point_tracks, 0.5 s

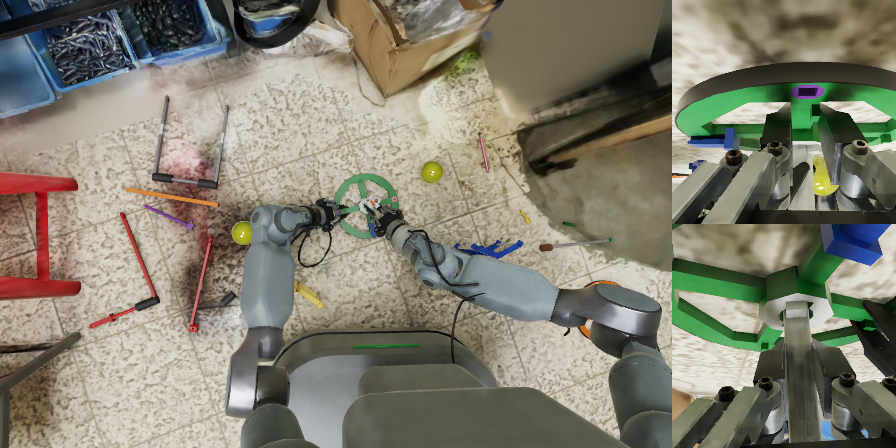R 93 -56 1078, -49 -53 69, -79 61 -9, 16. L 33 -39 1104, 62 -14 77, -24 -97 2, 16. Camera 1105, 9 -5 -100
0: (393.0, 226.6, 0.995)
1: (373.1, 200.7, 1.080)
2: (363.4, 208.2, 1.076)
10: (320.6, 215.7, 1.012)
11: (345.6, 204.9, 1.105)
12: (348.5, 216.7, 1.104)

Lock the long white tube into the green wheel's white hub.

0: (383.1, 232.0, 0.993)
1: (371.7, 203.7, 1.080)
2: (365.1, 205.6, 1.078)
10: (320.6, 215.7, 1.012)
11: (346.3, 207.5, 1.105)
12: (347.9, 214.1, 1.104)
